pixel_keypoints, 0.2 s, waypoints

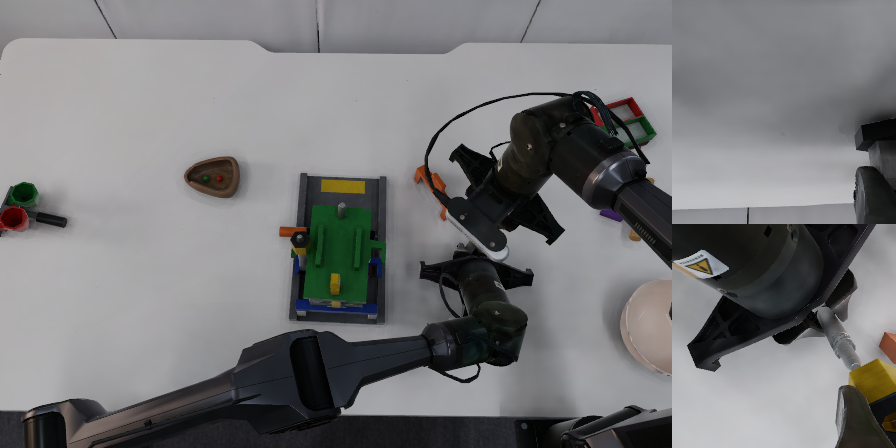R 209 -11 747, -1 36 93, -70 -67 25, 25. L 211 46 874, 5 -40 92, -100 -7 3, 14. Camera 858, 0 -38 -92

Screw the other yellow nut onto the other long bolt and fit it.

R677438511657504512646491504 L644600500624542500637544500
